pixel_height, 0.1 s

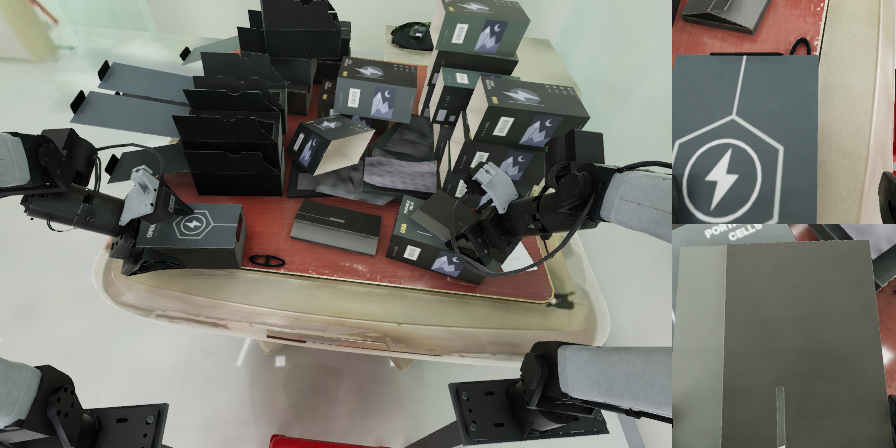R 253 472 370, -45 79 41, 68 1 73, 98. L -234 472 337, 73 66 17, 12 12 -99, 98. Camera 555, 4 79 62, 100 -4 0

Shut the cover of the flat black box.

R468229082500501498500 L183243074500502503500
